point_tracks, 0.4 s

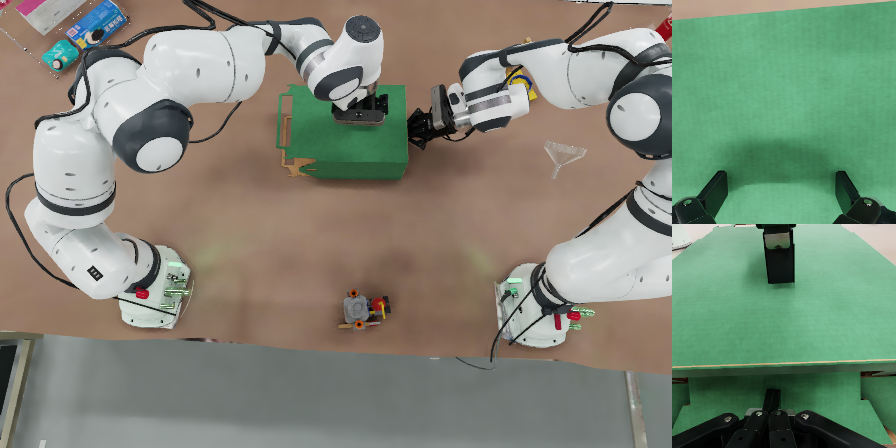R 185 -263 1176, -81 14 56, 2 -96 27, 0. L 67 -296 1107, 4 24 97, -100 -3 5, 91. Camera 1114, 1 -26 -96
0: (436.4, 124.7, 1.109)
1: (398.0, 139.0, 1.174)
2: (397.8, 133.0, 1.179)
10: (360.7, 94.6, 0.990)
11: (340.0, 118.1, 1.109)
12: (379.5, 118.9, 1.104)

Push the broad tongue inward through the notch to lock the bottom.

0: (446.8, 122.2, 1.098)
1: (409.0, 138.4, 1.169)
2: (408.7, 132.3, 1.175)
10: (355.2, 100.3, 1.014)
11: (334.1, 123.5, 1.130)
12: (372.7, 124.4, 1.129)
